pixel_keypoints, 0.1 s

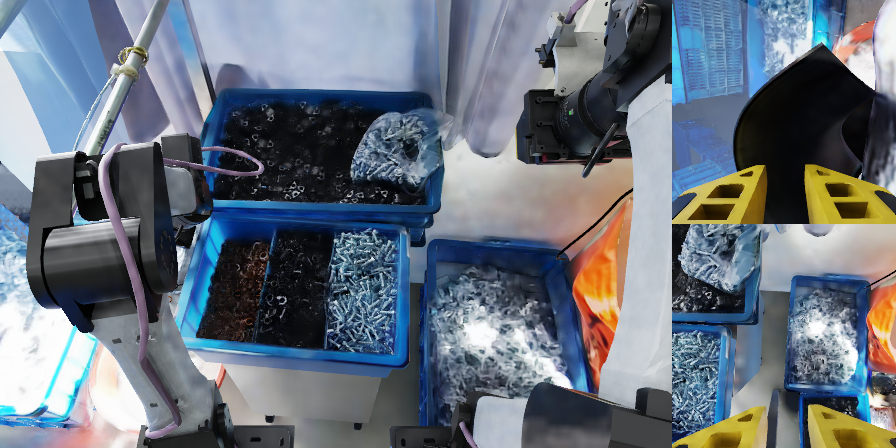R 229 -86 519, 2 8 100, 100 -1 -2, 20. L -324 13 803, -67 22 71, 74 35 58, 20. Camera 710, 0 -55 -83

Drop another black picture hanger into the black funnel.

R745329545676382534707382535 L342479488321510487301499490
